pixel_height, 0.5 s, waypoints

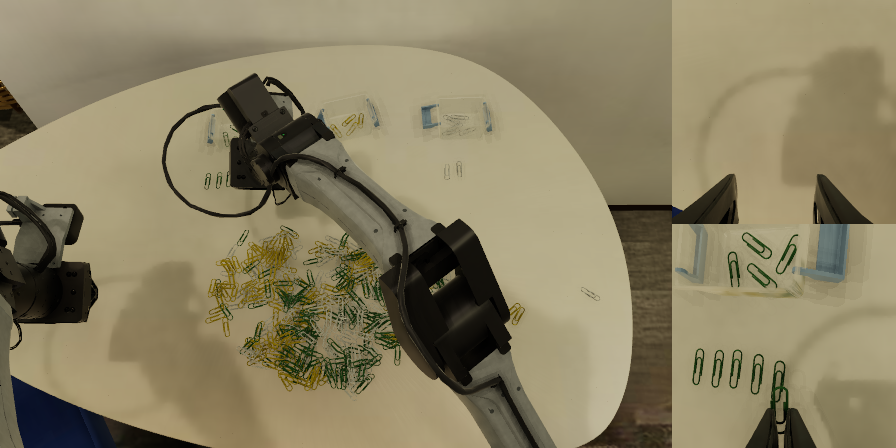R -147 800 483, -33 85 42, 94 30 12, 7. L -349 723 268, 1 94 33, 100 0 -2, 40. Camera 853, -4 90 44, 100 4 0

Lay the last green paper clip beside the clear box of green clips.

R261178025500500498499 L073292130499500500501
